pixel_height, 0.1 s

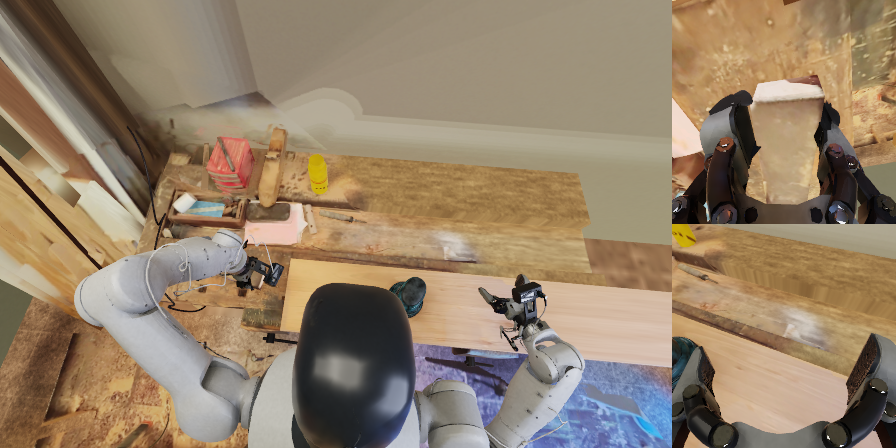R 496 945 243, -28 27 92, 95 -1 30, 120. L -254 1082 281, 16 99 -6, -34 -1 -94, 50. Camera 1153, 2 91 41, 100 -2 0

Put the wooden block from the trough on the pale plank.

L263281071500500500461
